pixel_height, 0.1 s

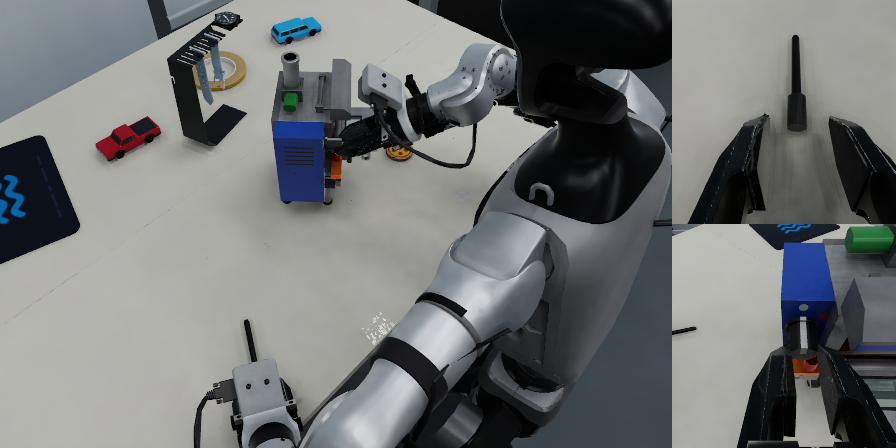R 10 552 568, -87 49 2, 3 1 100, 17. L -96 690 276, -25 53 81, 96 1 28, 38. Camera 711, 0 79 61, 100 0 0

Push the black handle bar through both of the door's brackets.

R343144160500500500483 L259382012499501501499
